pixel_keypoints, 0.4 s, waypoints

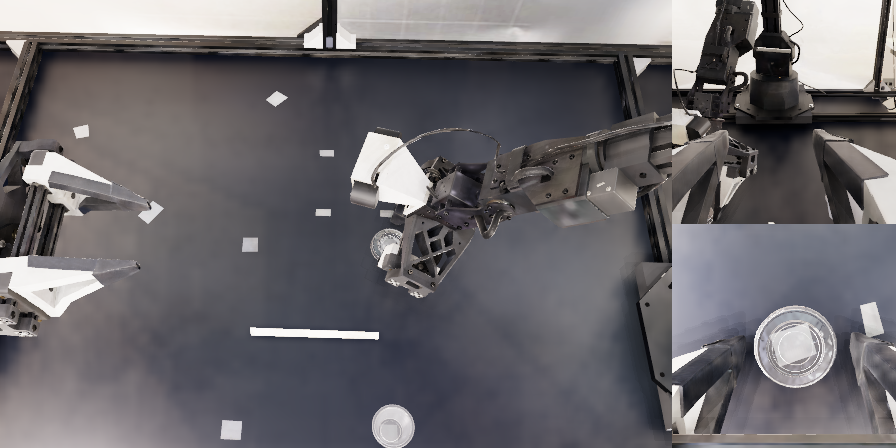R 67 20 750, -41 27 87, 32 -85 42, 57. L -160 8 478, 100 -1 -8, -3 90 -44, 47. Camera 697, 0 -44 -90

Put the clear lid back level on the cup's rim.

R612482500548562503563490498 L149516500285580498303455502
